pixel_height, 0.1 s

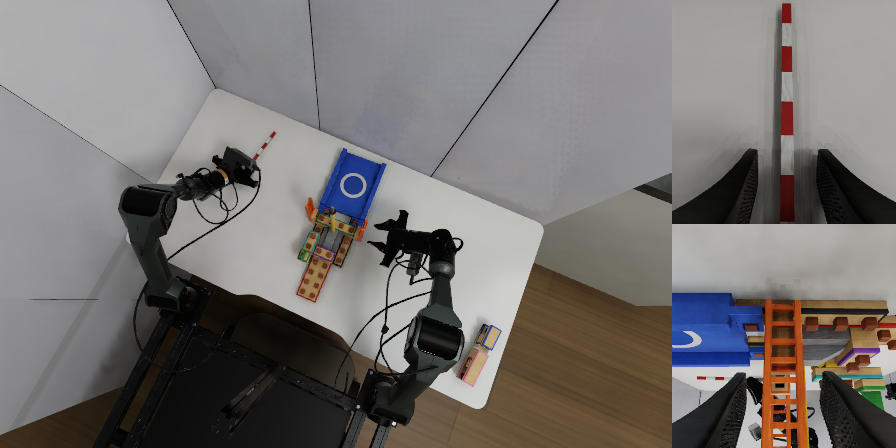R 112 1046 205, -65 72 26, -38 -1 -93, 44. L -288 1138 460, 40 70 59, 83 -1 -55, 35. Camera 1151, 0 97 22, 100 0 0

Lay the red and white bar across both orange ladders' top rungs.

R376236105500500500501 L249164015500501500465
